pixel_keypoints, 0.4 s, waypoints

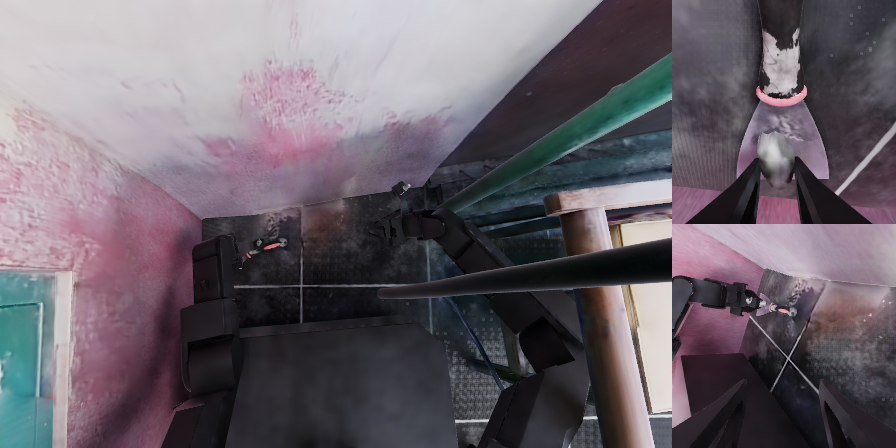R 94 11 906, -82 7 57, 53 -28 80, 56. L -317 95 1087, -18 16 97, 29 95 -10, 25. Camera 1138, 4 -16 -99

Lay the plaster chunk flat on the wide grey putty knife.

R583502500529514497545499503 L393543509398557508395540507
